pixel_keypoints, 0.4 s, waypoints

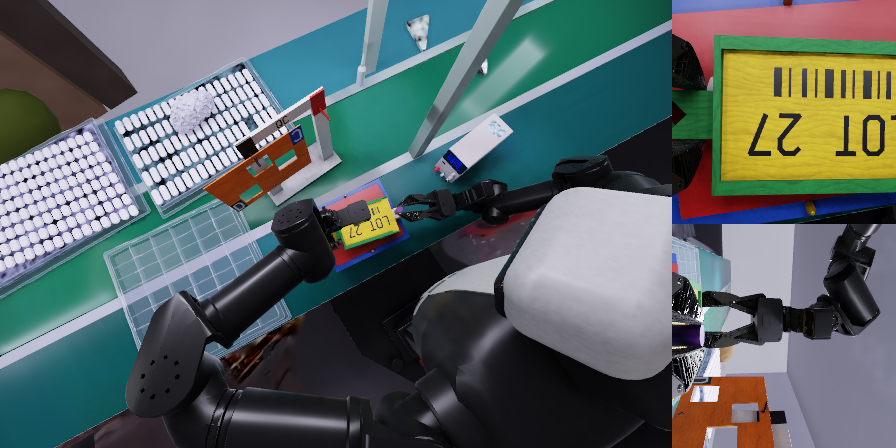R 187 -41 762, -95 12 -29, -18 -97 18, 18. L -10 33 804, 19 12 97, 32 93 -18, 38. Camera 927, 0 -19 -98

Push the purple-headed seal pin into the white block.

R599473510565484513563474509 L487511500498521504496512496
